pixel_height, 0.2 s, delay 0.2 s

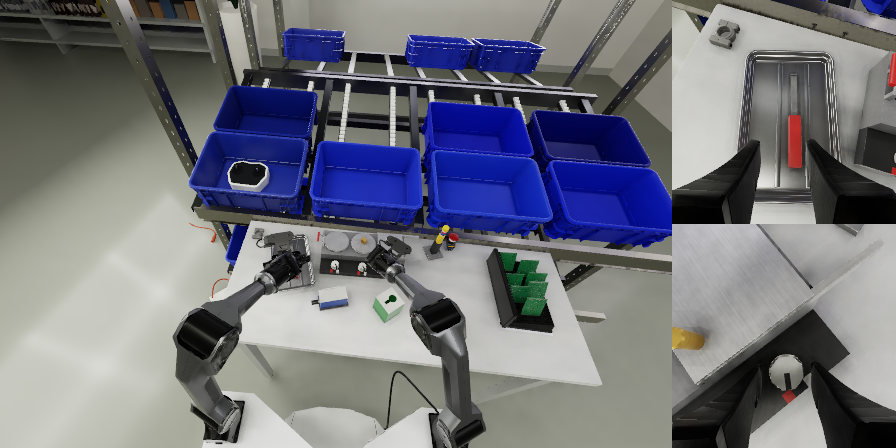R 216 902 509, 32 87 38, 76 1 -65, 39. L -140 834 497, -13 80 58, 98 0 22, 38. Camera 953, 2 79 62, 100 -3 0

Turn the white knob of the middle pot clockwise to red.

R390266107501486499501 L287260119500500500501
